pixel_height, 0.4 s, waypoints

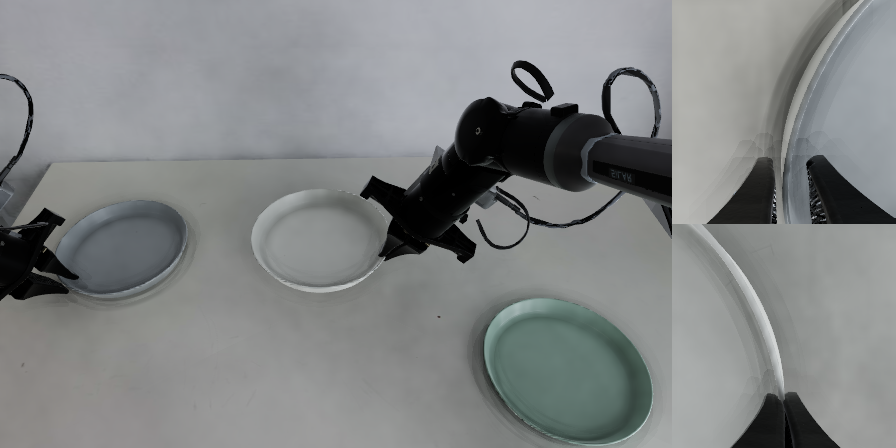R 60 451 402, -43 89 16, 83 46 -31, 3. L -361 498 394, 29 89 36, 53 -46 71, 17. Camera 523, -1 71 70, 100 1 0

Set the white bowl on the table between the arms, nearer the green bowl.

R417316069499475500497 L063280026500500500501
